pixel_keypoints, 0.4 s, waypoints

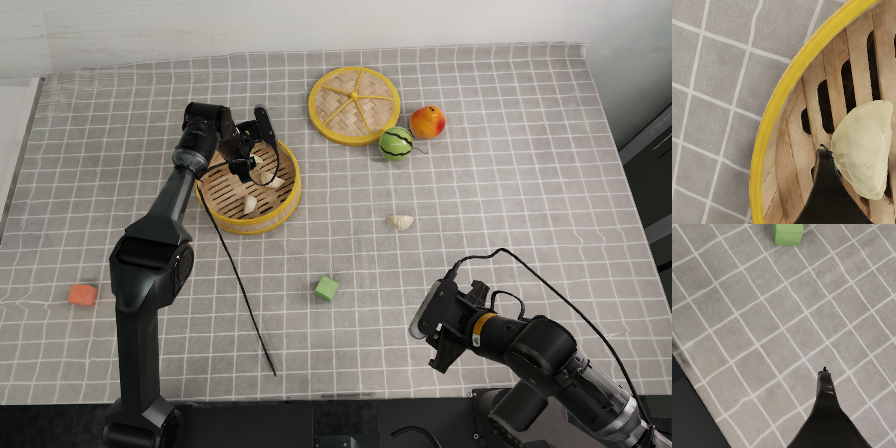R 155 148 699, -34 2 94, 53 -82 21, 40. L -197 -142 950, 7 14 99, 34 93 -15, 39. Camera 872, -1 -38 -92

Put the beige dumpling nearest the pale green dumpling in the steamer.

R644661500586664499605612501 L391366448417412456407369454
